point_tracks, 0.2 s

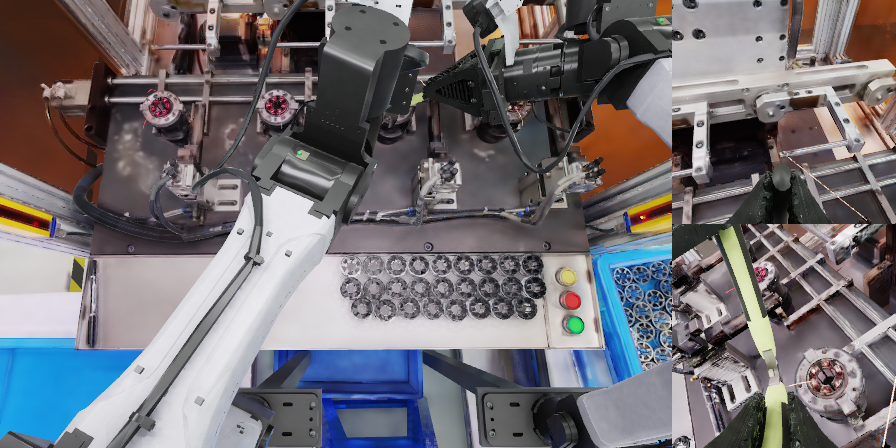R 129 -177 494, -84 -6 55, 43 -70 57, 14. L 52 -216 445, 25 -78 58, 97 23 -10, 9. Camera 636, -2 -23 -97
0: (539.0, 73.6, 0.429)
1: (431.3, 94.6, 0.485)
2: (438.5, 81.7, 0.504)
10: (359.0, 99.6, 0.376)
11: (393.1, 41.5, 0.444)
12: (368.4, 37.0, 0.447)

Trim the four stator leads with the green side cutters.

0: (543.8, 79.6, 0.428)
1: (436.4, 97.9, 0.487)
2: (442.3, 86.9, 0.502)
10: (362.5, 100.8, 0.373)
11: (395.4, 39.5, 0.439)
12: (378.5, 36.1, 0.441)
